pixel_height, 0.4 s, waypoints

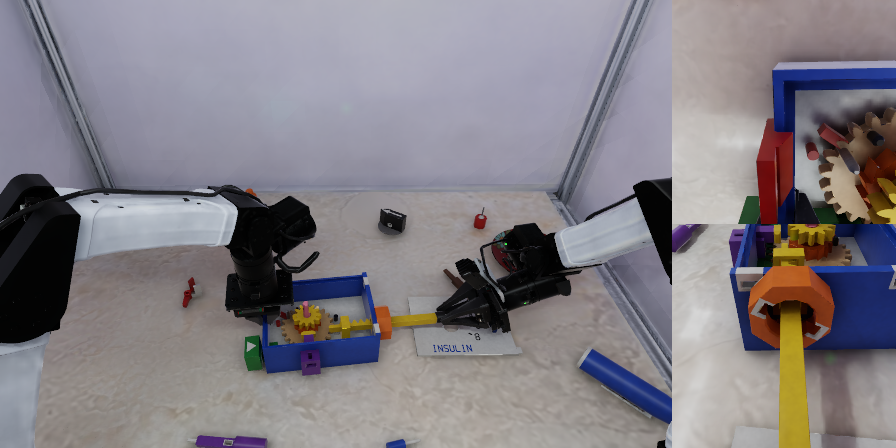R 187 605 479, -92 37 -12, -13 0 99, 18. L -122 598 469, -1 99 13, 99 0 12, 8. Camera 665, 0 64 77, 100 0 0

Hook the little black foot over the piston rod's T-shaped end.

R445314062501500503482 L265317067500500500496
